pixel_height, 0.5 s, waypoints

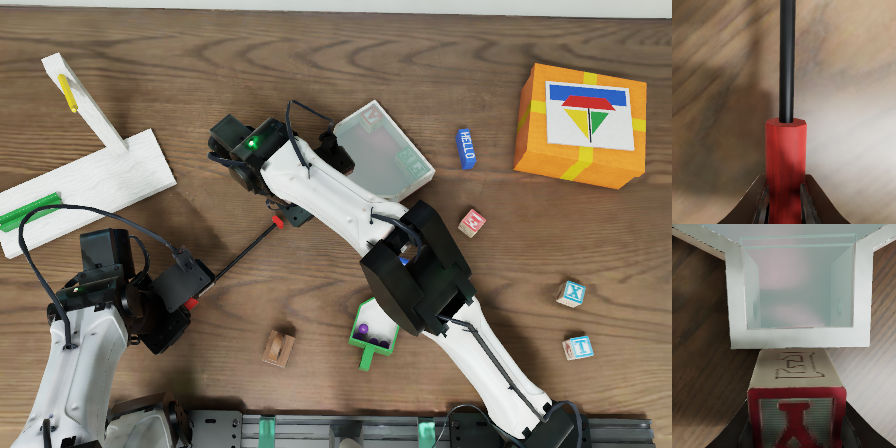R -28 861 342, 26 95 20, 59 1 -81, 30. L -229 858 151, 16 97 16, 71 0 -70, 16. Camera 892, 2 95 33, 100 -2 0

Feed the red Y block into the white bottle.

R308200026497500501470 L177313035500500500484
